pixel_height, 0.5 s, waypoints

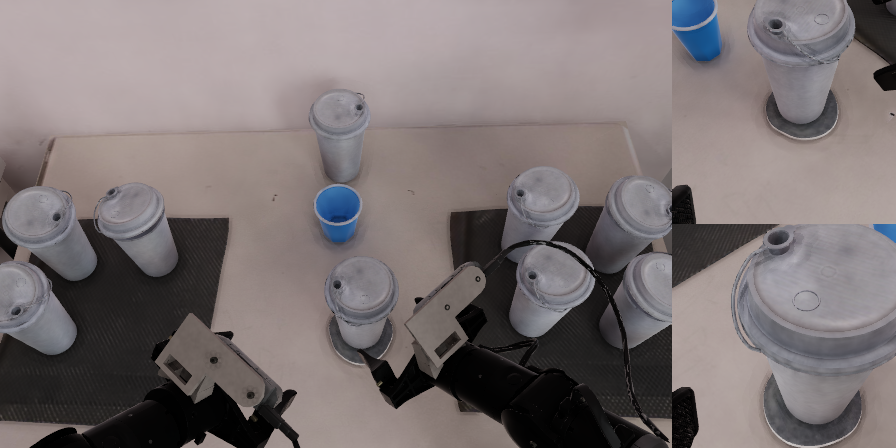R 50 701 270, -55 58 60, 74 1 67, 93. L -108 647 208, 50 66 56, 74 0 -67, 93. Camera 848, -3 86 52, 100 3 0

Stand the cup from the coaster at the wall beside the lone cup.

R371312113500500500501 L253372201500500500501
